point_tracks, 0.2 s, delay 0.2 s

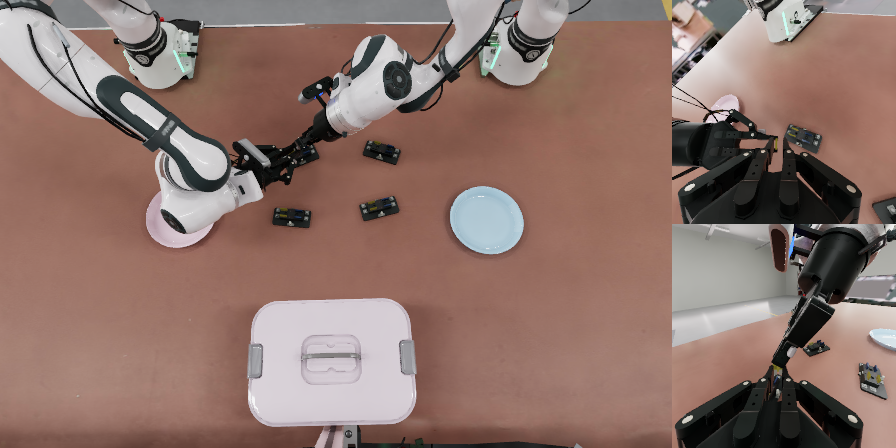R -108 -182 1055, 63 -52 58, 73 64 -22, 16. L -88 -201 1042, -58 17 80, 63 -54 57, 18. Camera 1034, -2 -35 -94
0: (257.9, 173.2, 0.985)
1: (287.9, 147.4, 1.059)
2: (298.2, 156.1, 1.051)
10: (327.6, 126.0, 0.946)
11: (305.6, 140.0, 1.053)
12: (295.3, 146.5, 1.031)

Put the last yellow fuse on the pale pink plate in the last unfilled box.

0: (257.9, 173.3, 0.986)
1: (290.1, 149.4, 1.057)
2: (295.7, 154.2, 1.053)
10: (325.9, 125.8, 0.945)
11: (303.8, 140.0, 1.051)
12: (293.5, 146.2, 1.030)
